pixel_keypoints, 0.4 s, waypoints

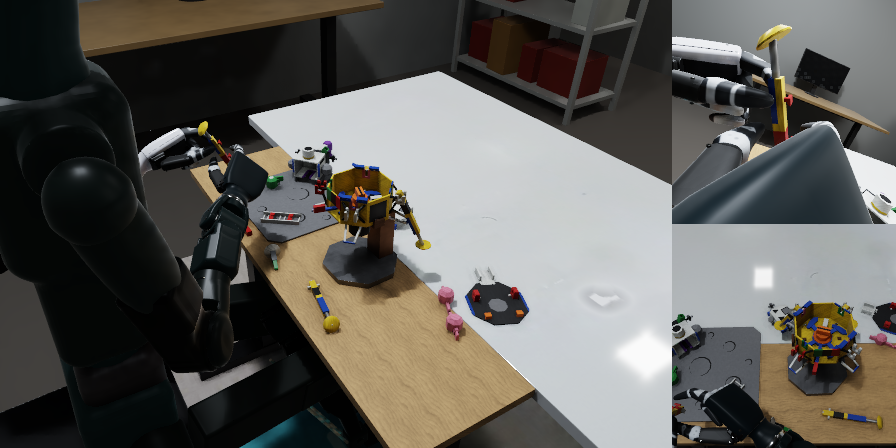R -238 -150 1177, -49 -58 65, 82 -56 12, 34, tips -29 53 215, -22 103 208, -28 67 143, -46 80 131, -69 90 130. L -253 -165 1151, 99 -12 -11, -3 -79 61, 12, tips 9 78 217, 2 112 213, 16 74 153, 34 84 140, 58 94 142. Camera 747, -1 -81 -58

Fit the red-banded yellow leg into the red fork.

R409440501376408500400384501t500500500i500500500m500500500 L325394500380377497379387503t500500500i500500500
